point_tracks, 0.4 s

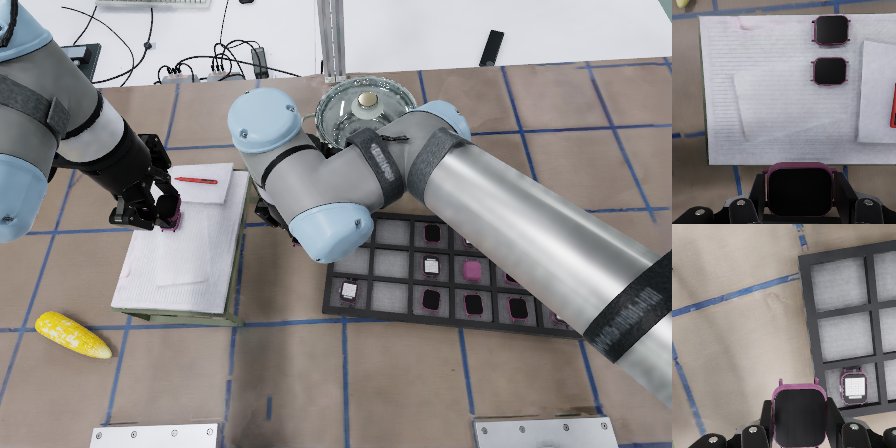R -60 16 672, 5 41 91, 97 20 -15, 38. L -265 -27 573, 5 41 91, 6 -91 41, 51. Camera 813, -5 -41 -91
0: (292.8, 202.7, 0.562)
1: (288.2, 229.8, 0.676)
2: (318.7, 236.3, 0.668)
10: (120.5, 163.1, 0.463)
11: (171.1, 186.7, 0.587)
12: (159.7, 227.2, 0.558)

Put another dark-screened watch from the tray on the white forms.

0: (254.6, 193.0, 0.534)
1: (261.7, 224.0, 0.647)
2: (282.8, 228.5, 0.641)
10: (120.6, 163.1, 0.463)
11: (168.7, 195.3, 0.581)
12: (162.4, 217.9, 0.565)
